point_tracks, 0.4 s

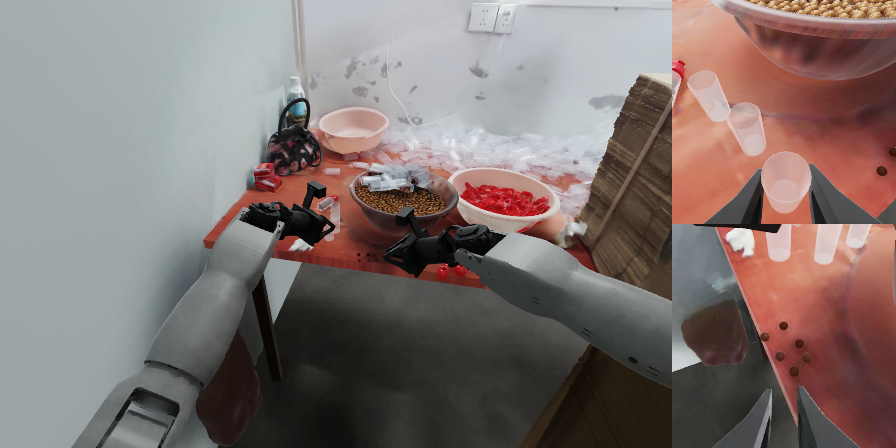R 128 74 787, -67 15 73, 60 -47 65, 16. L -22 5 852, 63 5 77, 68 44 -59, 28. Base. Camera 563, -1 -81 -58
0: (434.6, 250.5, 0.700)
1: (386.0, 259.4, 0.776)
2: (393.5, 251.4, 0.799)
10: (293.0, 223.6, 0.759)
11: (333.6, 229.9, 0.838)
12: (321.2, 221.7, 0.866)
base: (0.000, 0.000, 0.000)

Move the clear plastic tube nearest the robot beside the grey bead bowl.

0: (434.6, 250.6, 0.700)
1: (385.9, 259.5, 0.775)
2: (393.5, 251.3, 0.799)
10: (306.8, 238.8, 0.737)
11: (345.5, 242.5, 0.820)
12: (334.9, 235.8, 0.842)
